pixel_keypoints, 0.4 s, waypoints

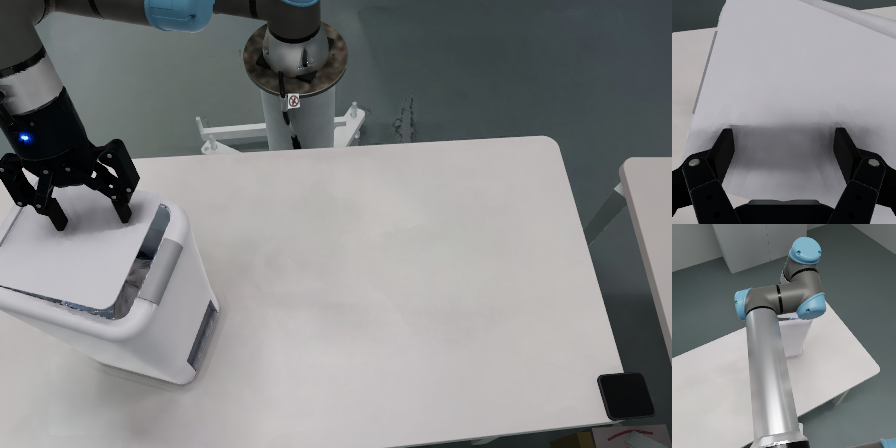R -296 -3 705, 14 76 64, -99 11 8, 79. Camera 994, 2 -46 -89

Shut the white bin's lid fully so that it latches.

R232385510314499509234513509
